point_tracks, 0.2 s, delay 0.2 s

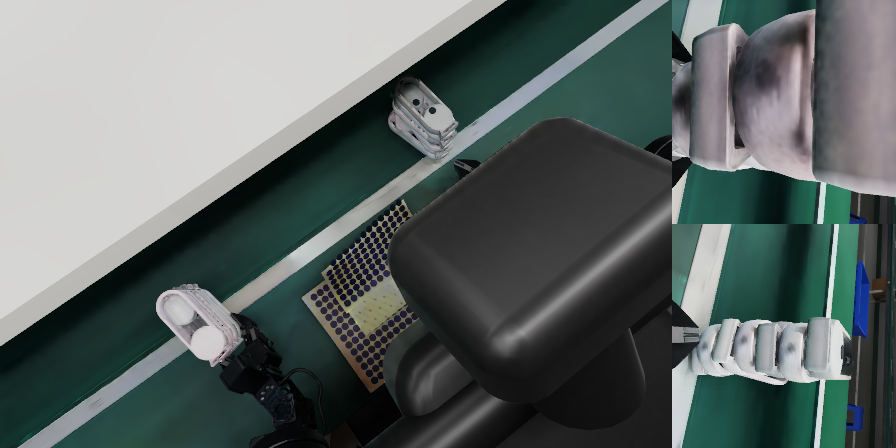R 254 -112 922, -70 -49 52, 63 -76 13, 0. L -209 203 872, -67 -51 54, 67 -74 12, 54. Camera 945, 0 -17 -99
0: (515.6, 195.5, 0.859)
1: (458.9, 172.0, 0.921)
2: (464.8, 164.6, 0.924)
10: (262.8, 374.2, 0.807)
11: (239.6, 315.9, 0.876)
12: (212.8, 345.4, 0.867)

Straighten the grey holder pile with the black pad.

0: (516.2, 196.7, 0.861)
1: (452.1, 183.0, 0.921)
2: (473.2, 156.8, 0.930)
10: (267.0, 382.3, 0.804)
11: (237.0, 330.9, 0.872)
12: (224.9, 343.9, 0.868)
